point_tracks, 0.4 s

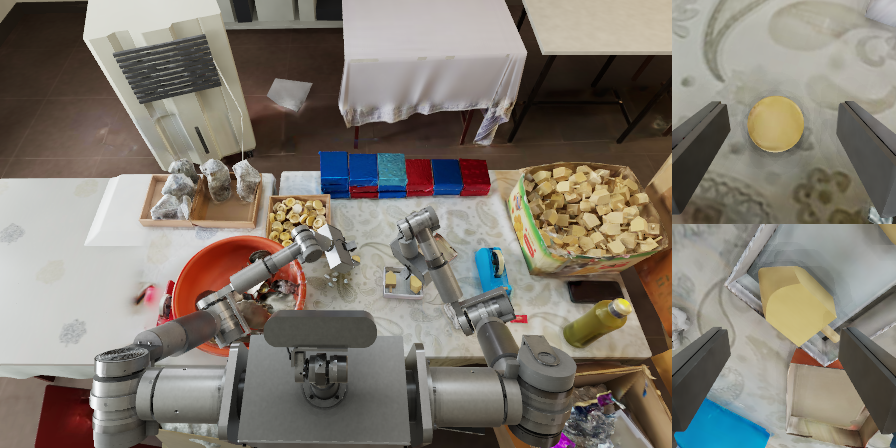R 268 172 1332, 28 53 80, -58 -57 58, 53. L 63 114 1418, 55 29 78, 30 80 -51, 50. Camera 1306, -2 -53 -85
0: (412.6, 259.5, 1.236)
1: (425.1, 283.5, 1.311)
2: (409.6, 269.1, 1.354)
10: (335.0, 248.3, 1.324)
11: (357.3, 265.1, 1.400)
12: (350.8, 248.2, 1.436)

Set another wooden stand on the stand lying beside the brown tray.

0: (412.6, 259.6, 1.236)
1: (425.2, 283.6, 1.311)
2: (409.7, 269.1, 1.354)
10: (334.2, 236.1, 1.258)
11: (357.8, 254.1, 1.334)
12: (350.9, 236.8, 1.369)
